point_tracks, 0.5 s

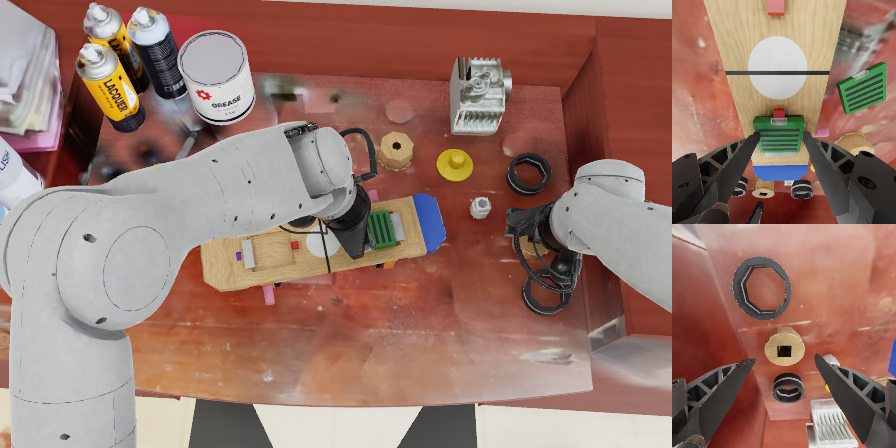R 322 18 961, 5 12 99, -99 -15 6, 81. L 47 7 971, 35 29 89, -19 -91 37, 59. Camera 972, 0 -38 -93
0: (566.6, 226.4, 0.842)
1: (574.0, 240.5, 0.958)
2: (509.2, 230.8, 0.964)
10: (339.9, 204.1, 0.864)
11: (360.6, 206.1, 0.985)
12: (371.1, 251.9, 0.956)

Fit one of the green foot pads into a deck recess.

0: (566.6, 226.5, 0.842)
1: (573.8, 240.6, 0.958)
2: (509.5, 230.8, 0.964)
10: (331.6, 208.8, 0.872)
11: (361.4, 219.7, 0.983)
12: (366.4, 241.9, 0.969)
